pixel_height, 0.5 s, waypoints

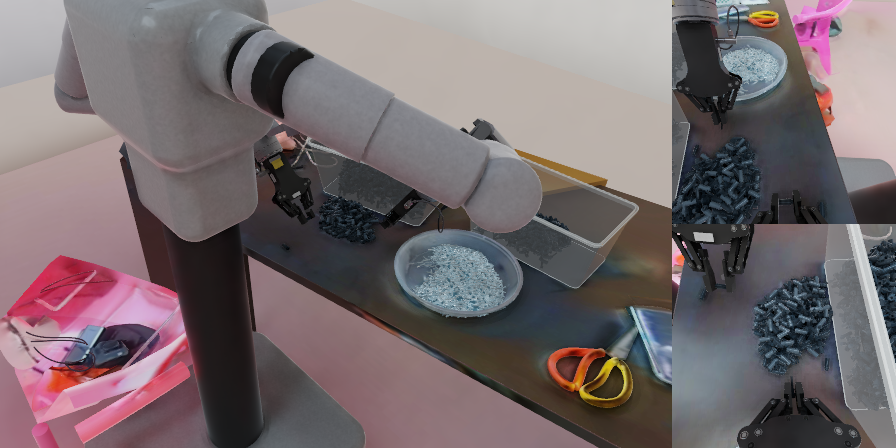R 108 720 952, -43 84 33, 61 0 79, 4. L -58 709 960, 50 74 -45, -67 0 -74, 17. Camera 767, 0 61 80, 100 0 0

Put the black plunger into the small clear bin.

R364244043512566508496 L330227061486508485493
